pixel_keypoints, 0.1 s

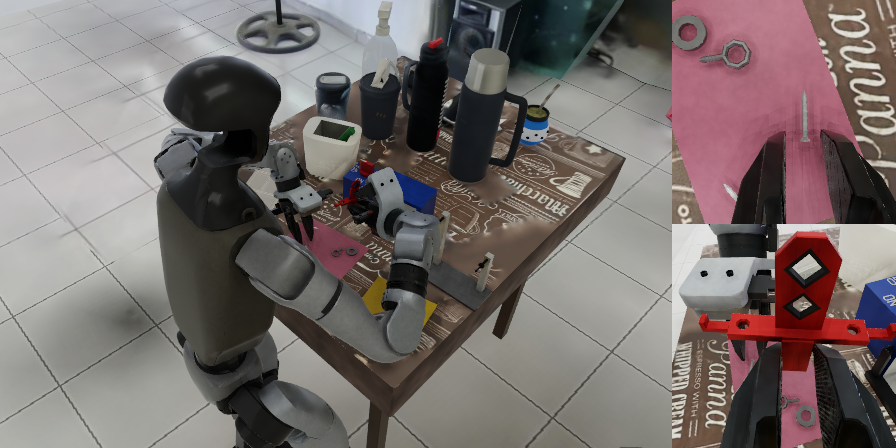R 35 -32 1045, -59 -28 76, 80 -35 49, 14. L -62 30 1152, 26 91 31, -84 38 -40, 18. Camera 864, 0 -70 -71

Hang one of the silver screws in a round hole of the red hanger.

R567499495519472499527466492 L452444505462531506475522505
